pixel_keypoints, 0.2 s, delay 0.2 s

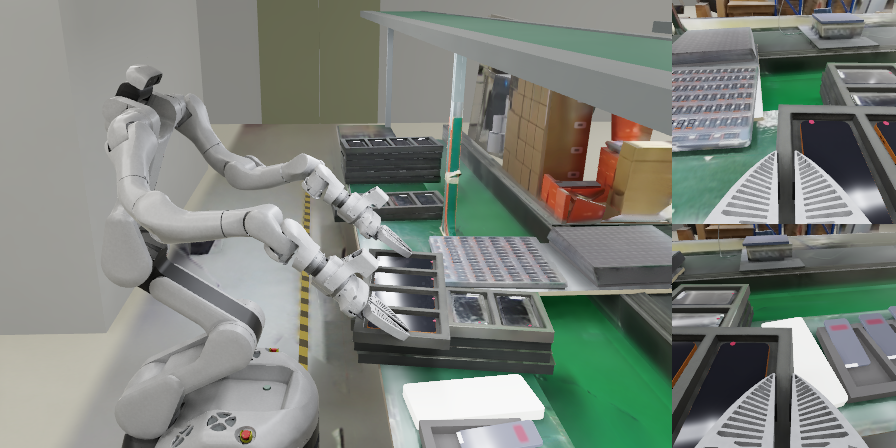R 150 244 1402, 77 62 13, -12 34 -93, 16. L 210 82 1838, 77 62 12, -12 33 -94, 16. Base. Camera 878, 0 -94 -34

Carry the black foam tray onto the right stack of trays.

R526618498567663493567670503 L539510500570550504570545496 B500500500
